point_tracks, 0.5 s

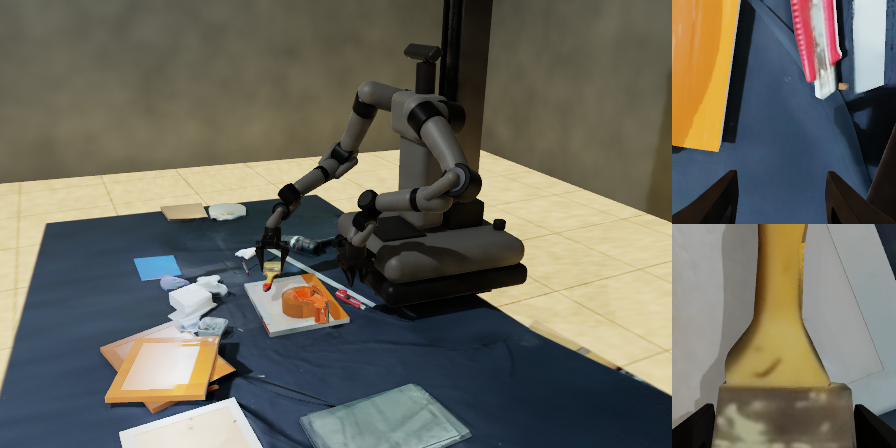R -210 146 1952, -1 100 -5, -100 -1 4, 60. L 60 170 1770, 1 88 47, 85 -26 46, 38. Camera 880, 0 -94 -34
0: (272.7, 231.8, 1.957)
1: (284.1, 268.5, 1.951)
2: (259.9, 268.1, 1.953)
10: (356.4, 246.3, 1.714)
11: (364.4, 278.3, 1.784)
12: (348.1, 284.2, 1.757)

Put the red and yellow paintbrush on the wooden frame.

0: (268.9, 238.1, 1.938)
1: (276.3, 274.7, 1.936)
2: (264.3, 275.2, 1.930)
10: (350.2, 241.7, 1.788)
11: (358.7, 273.9, 1.851)
12: (344.1, 280.2, 1.818)
